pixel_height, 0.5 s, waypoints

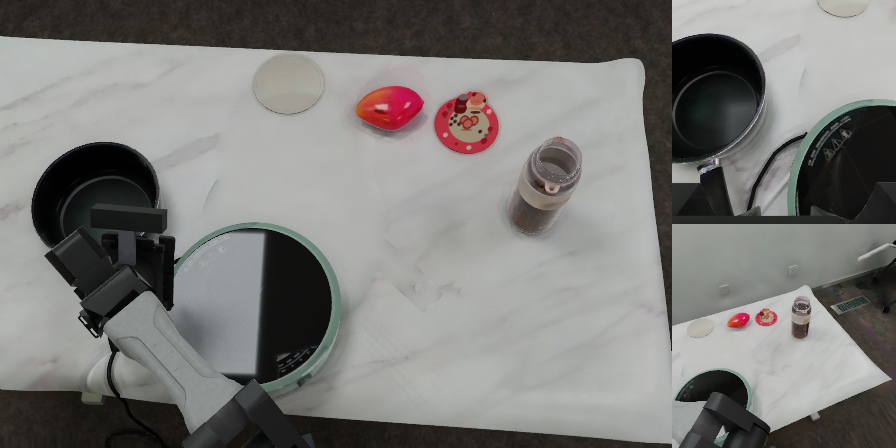R -263 1124 393, 5 77 63, 100 1 -9, 44. Camera 1257, 0 92 40, 100 0 0

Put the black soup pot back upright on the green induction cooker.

R108242148504549496501
